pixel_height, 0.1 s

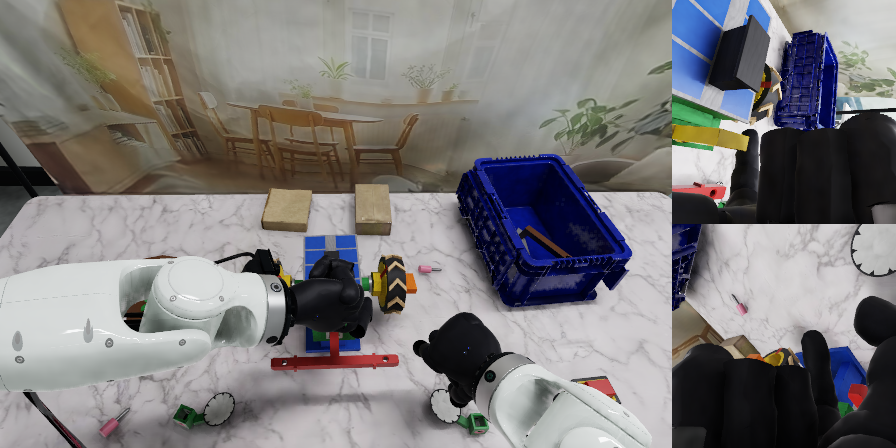R 166 593 256, -1 100 2, 24 2 -97, 30, tips -18 -137 198, -6 -170 192, -30 -137 94, -13 -136 82, 2 -128 80. L -7 512 352, -6 64 76, 100 1 7, 80, tips -66 114 192, -55 212 188, -29 139 86, -18 136 76, 1 130 70. Camera 715, 0 73 68, 100 0 0

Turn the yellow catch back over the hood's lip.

R449372121500500500504t501499500i500500500 L334285223498490497474t512512501i513487501
